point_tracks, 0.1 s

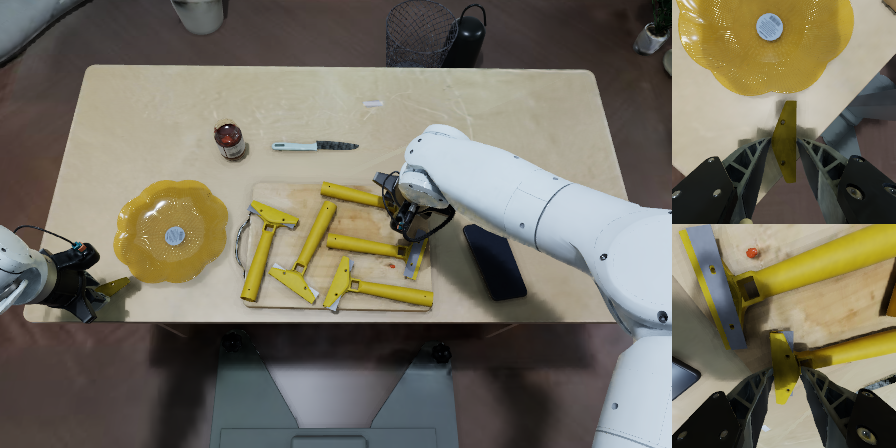R 136 -40 881, -3 18 98, -90 -43 5, 29. L -423 121 810, 11 26 96, 68 69 -26, 29. Camera 851, 2 -38 -93
0: (419.2, 187.4, 0.763)
1: (417.7, 209.0, 0.880)
2: (394.6, 198.1, 0.883)
10: (51.4, 282.9, 0.695)
11: (106.8, 302.2, 0.804)
12: (91.9, 282.1, 0.817)

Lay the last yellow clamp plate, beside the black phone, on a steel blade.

0: (419.6, 187.7, 0.765)
1: (422.1, 210.8, 0.881)
2: (391.8, 196.9, 0.884)
10: (51.4, 283.0, 0.695)
11: (106.2, 301.4, 0.804)
12: (92.5, 283.0, 0.816)
